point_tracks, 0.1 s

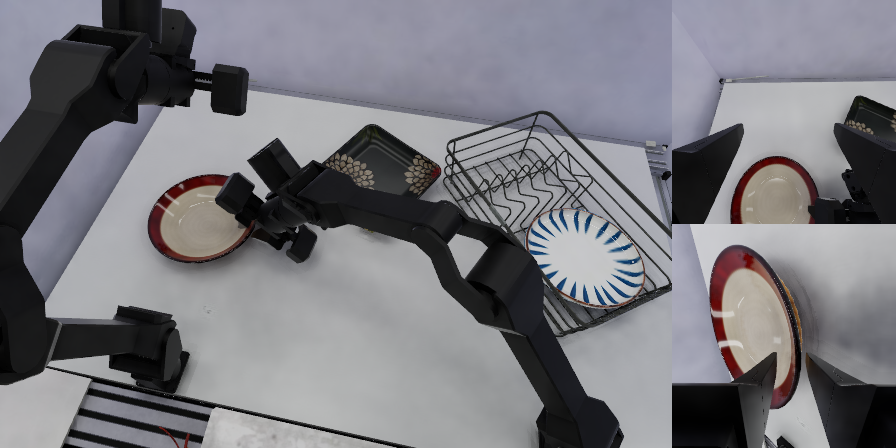R -158 10 779, -63 23 74, 70 58 42, 26. L -201 -208 644, 15 -27 95, 98 18 -10, 86. Camera 709, 1 -55 -84
0: (284.9, 212.8, 0.690)
1: (238.6, 221.9, 0.769)
2: (258.6, 236.6, 0.789)
10: (158.6, 81.6, 0.530)
11: (235.6, 90.3, 0.639)
12: (168.5, 79.7, 0.649)

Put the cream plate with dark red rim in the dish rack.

0: (283.5, 213.6, 0.694)
1: (237.5, 222.3, 0.773)
2: (257.3, 237.1, 0.792)
10: (158.6, 81.7, 0.530)
11: (235.6, 90.2, 0.639)
12: (168.5, 79.7, 0.649)
